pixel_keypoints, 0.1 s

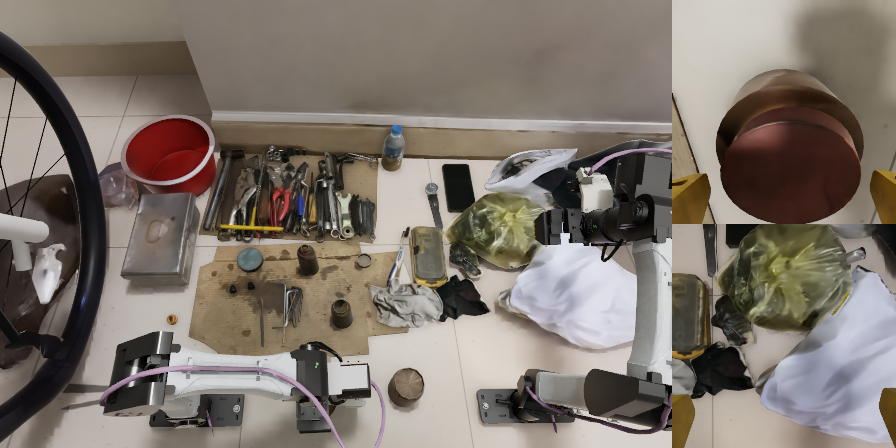R 449 10 788, -2 7 100, 100 -3 3, 94. L -42 358 845, 0 50 87, 5 87 -50, 84. Camera 994, -1 -51 -86

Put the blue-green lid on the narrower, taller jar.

R773502500 L473736469479795470476708476
